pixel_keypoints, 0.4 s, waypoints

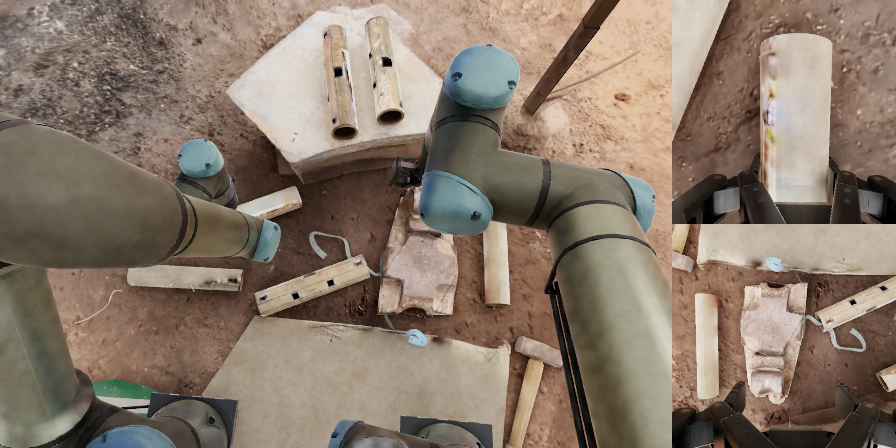R 166 -55 719, 3 33 94, -100 -7 5, 87. L -265 -5 1015, -6 36 93, -40 -86 31, 58. Camera 796, -2 -33 -94

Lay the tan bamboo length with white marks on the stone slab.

R607407500624458499561452500 L382464486390484482395503494
